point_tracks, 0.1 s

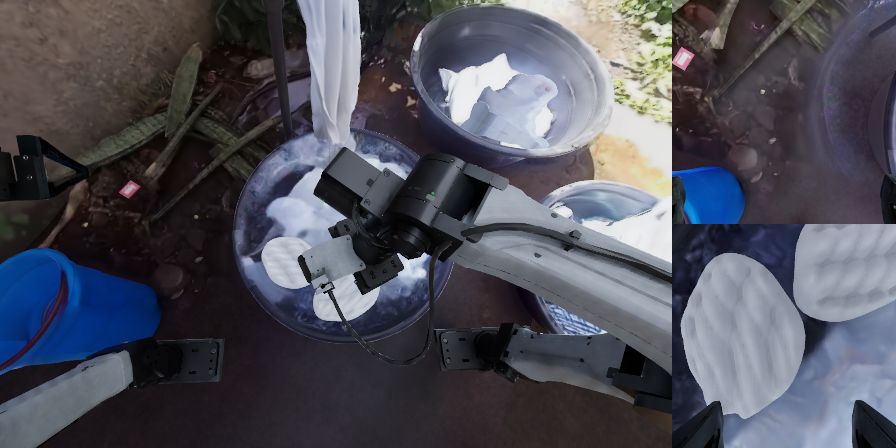R 26 66 443, -27 40 88, -46 -85 25, 64. L -388 -68 332, -2 -15 99, 100 -2 2, 98. Camera 735, 2 -32 -95
0: (379.8, 238.0, 0.338)
1: (362.5, 284.4, 0.432)
2: (339.7, 241.2, 0.453)
10: (-126.1, 164.6, 0.214)
11: (83.3, 171.2, 0.333)
12: (-9.8, 172.4, 0.331)

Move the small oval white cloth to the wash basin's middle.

0: (371.8, 242.1, 0.339)
1: (356.4, 291.2, 0.430)
2: (332.5, 248.1, 0.453)
10: (-126.5, 164.5, 0.214)
11: (83.1, 171.0, 0.333)
12: (-10.0, 172.2, 0.331)
